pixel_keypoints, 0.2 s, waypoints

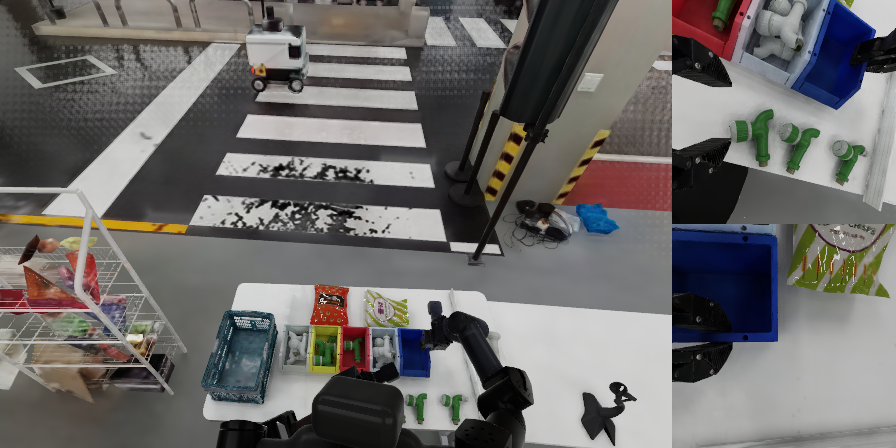R 370 505 1357, 0 56 83, 100 4 -2, 10. L 149 608 1191, 37 52 77, 31 71 -63, 62. Camera 1386, 1 -70 -72

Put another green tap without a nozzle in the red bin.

R597671500588683500592684500 L532749497547772500539740495
